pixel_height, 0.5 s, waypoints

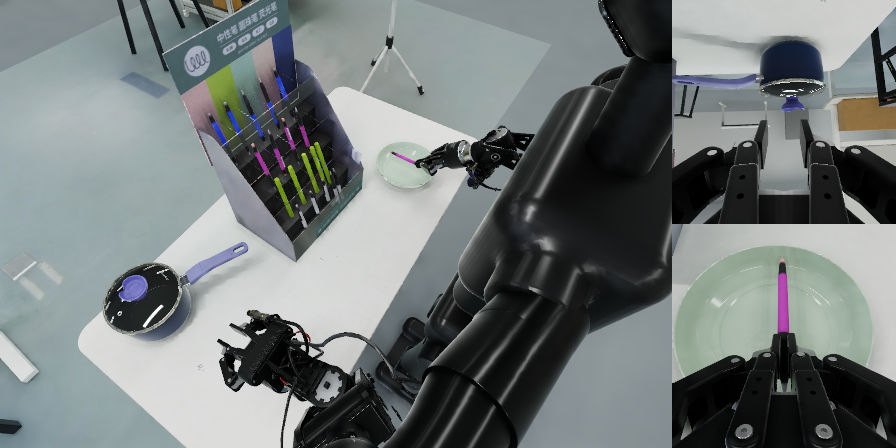R 265 812 761, -58 70 42, 58 -1 82, 9. L -192 651 182, -75 49 44, -52 -4 -85, 30. Camera 860, 0 84 55, 100 0 0

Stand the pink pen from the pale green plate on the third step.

R412148106530455487491
